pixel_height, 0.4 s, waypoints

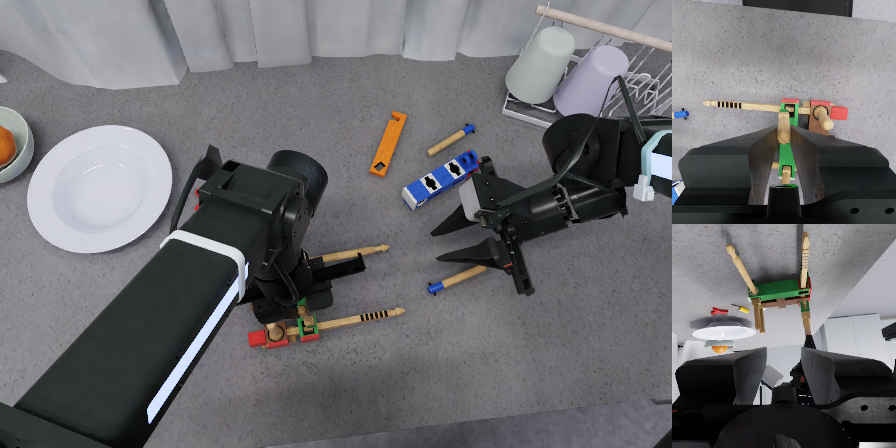R 136 579 211, -83 53 -15, 11 -10 -99, 32. L -37 616 137, 14 98 -15, -96 10 -24, 11. Camera 756, 1 92 38, 100 -1 0

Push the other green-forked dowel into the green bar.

R444244177500500500501 L305314130497500509489
